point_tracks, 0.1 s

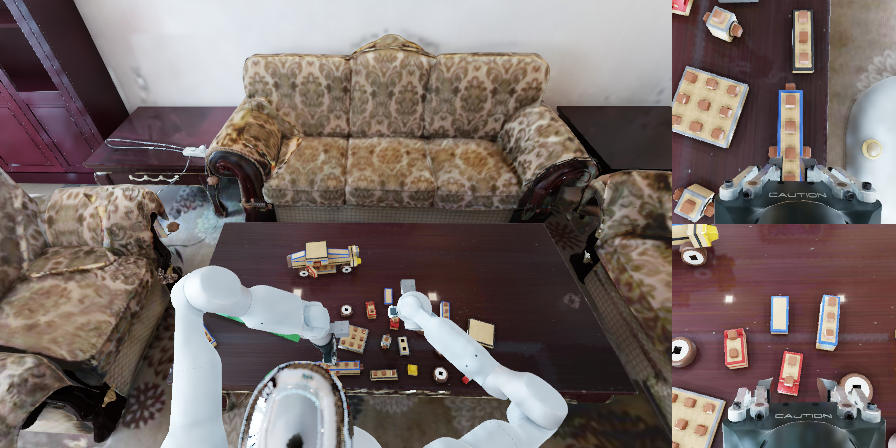R 235 331 1262, 4 31 95, 100 2 -5, 50. L -2 480 1188, 22 69 69, 1 70 -71, 19. Camera 1262, -3 -70 -71
0: (404.4, 311.5, 1.148)
1: (390.1, 313.3, 1.264)
2: (409.1, 313.9, 1.261)
10: (327.3, 346.4, 1.105)
11: (335.4, 367.5, 1.174)
12: (335.4, 356.2, 1.202)

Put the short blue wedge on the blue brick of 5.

0: (398.7, 302.8, 1.204)
1: (385.8, 304.3, 1.321)
2: (403.9, 305.0, 1.317)
10: (327.3, 346.4, 1.105)
11: (335.4, 367.5, 1.173)
12: (335.4, 356.2, 1.202)
